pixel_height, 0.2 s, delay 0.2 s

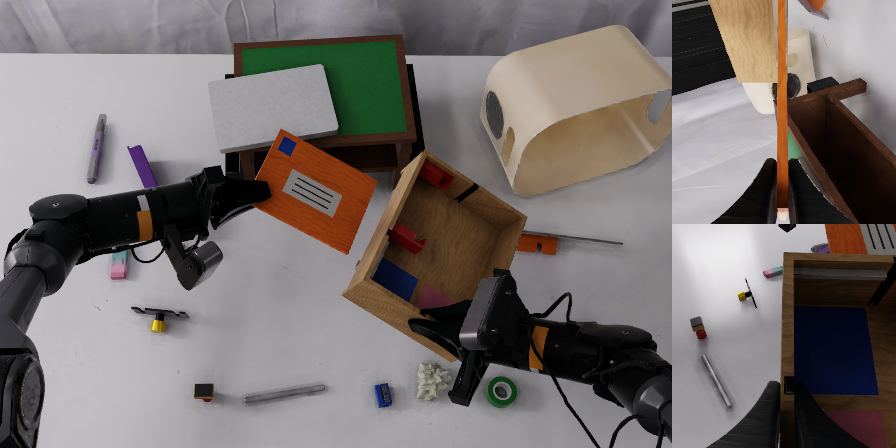R 101 810 282, -85 41 34, 40 8 91, 6. L -94 772 428, 88 30 37, -35 94 8, 5. Camera 972, 0 89 45, 100 0 0

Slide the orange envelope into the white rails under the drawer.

R424322162500500500494 L264193203498505503495
